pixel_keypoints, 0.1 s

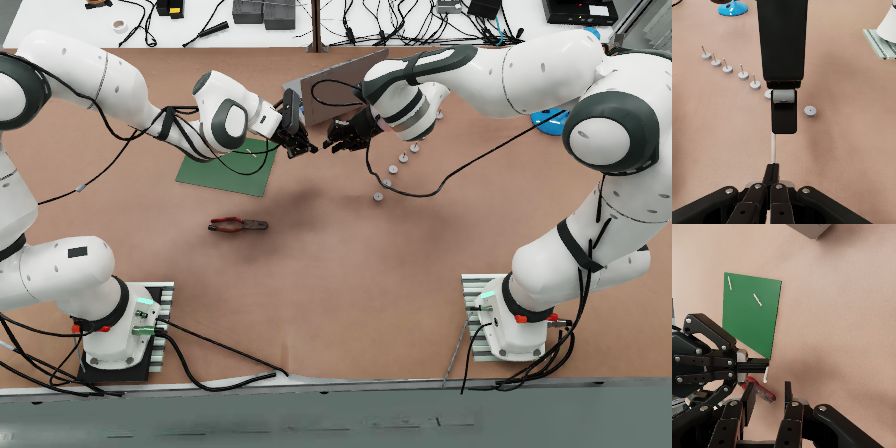R -14 -216 1065, -71 31 63, 70 28 65, 31. L -66 -214 1094, 69 29 66, 0 91 -41, 2. Camera 1076, 2 -40 -91

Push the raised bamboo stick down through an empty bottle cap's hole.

R526355507486377504501390509 L447359500479391501479385498
